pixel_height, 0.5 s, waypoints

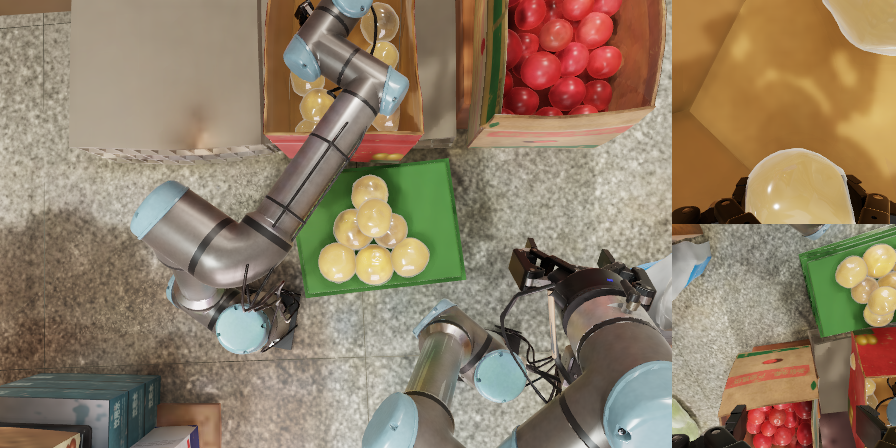R 235 691 12, 8 89 45, -99 1 16, 87. L -152 1149 493, -35 93 11, 58 31 -75, 75. Camera 1205, -9 99 7, 100 9 0

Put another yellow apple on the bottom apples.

R565251514500500500501 L316041079500500500460
